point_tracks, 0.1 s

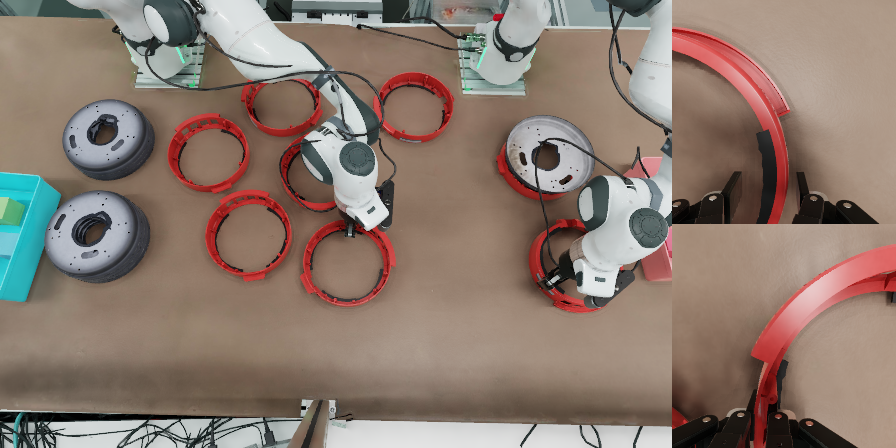R 40 2 1086, -1 36 93, -11 93 -35, 10. L 545 140 1028, -1 39 92, -83 52 -23, 48. Camera 1056, 0 -33 -95
0: (352.7, 207.2, 0.973)
1: (351.2, 219.6, 1.091)
2: (350.1, 230.0, 1.080)
10: (575.6, 264.8, 0.918)
11: (539.8, 286.2, 1.020)
12: (558.6, 271.5, 1.036)

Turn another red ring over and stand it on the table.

0: (352.9, 208.6, 0.978)
1: (351.3, 222.9, 1.093)
2: (350.6, 229.8, 1.086)
10: (575.9, 270.3, 0.919)
11: (540.3, 291.5, 1.021)
12: (558.7, 276.9, 1.037)
